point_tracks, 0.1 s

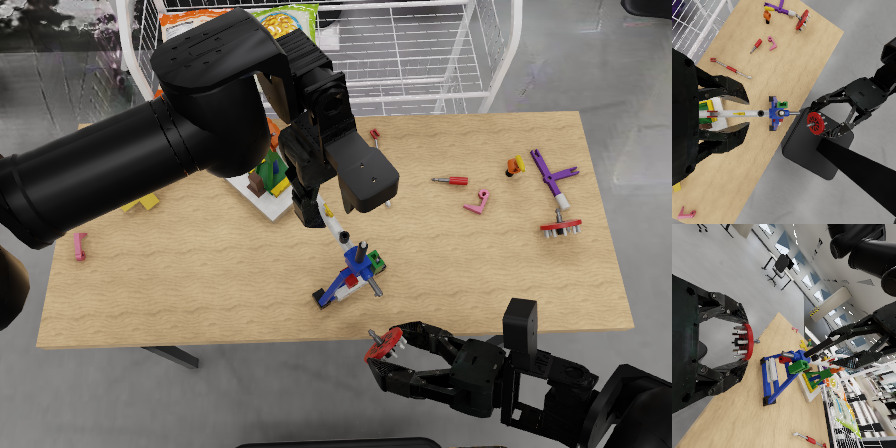R 62 173 715, -85 -16 51, 52 -44 73, 66. L -2 -14 696, 11 52 85, -84 50 -20, 35. Camera 846, 0 -38 -92
0: (461.6, 371.8, 0.654)
1: (365.0, 364.9, 0.684)
2: (392.8, 327.7, 0.746)
10: (322.8, 159.2, 0.595)
11: (317.5, 223.7, 0.691)
12: (350.7, 204.1, 0.702)

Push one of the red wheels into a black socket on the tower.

0: (446.6, 375.4, 0.676)
1: (362.3, 358.1, 0.726)
2: (378.2, 341.7, 0.759)
10: (322.8, 159.2, 0.595)
11: (317.5, 223.7, 0.691)
12: (350.4, 204.3, 0.702)
